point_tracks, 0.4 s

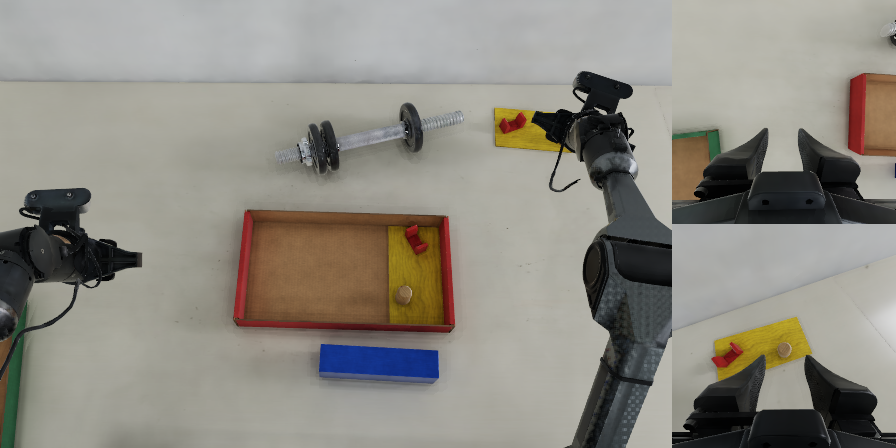R 424 -162 999, 25 -17 95, 91 37 -17, 51. L -342 52 816, 0 7 100, 100 1 0, 39. Camera 909, 1 -42 -91
0: (587.6, 133.7, 0.884)
1: (556.2, 125.4, 1.005)
2: (595.6, 139.3, 0.993)
10: (58.9, 258.6, 0.696)
11: (119.9, 259.9, 0.816)
12: (78.8, 259.6, 0.816)

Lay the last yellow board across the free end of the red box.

0: (591.4, 128.8, 0.885)
1: (559.5, 119.2, 1.005)
2: (599.4, 133.5, 0.993)
10: (58.9, 258.6, 0.696)
11: (120.0, 259.9, 0.816)
12: (78.8, 259.7, 0.816)
